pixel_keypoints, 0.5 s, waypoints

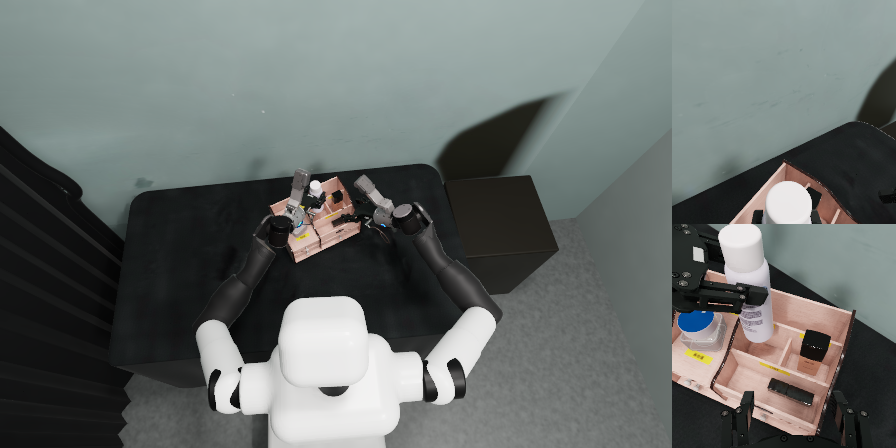R 52 -51 1358, -60 -16 78, 65 -67 36, 71. L -66 -107 1344, 38 -51 77, 91 38 -20, 44. Camera 1369, 0 -47 -88

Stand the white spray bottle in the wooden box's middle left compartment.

R539485500506493499525463501 L466491538485468539479464532
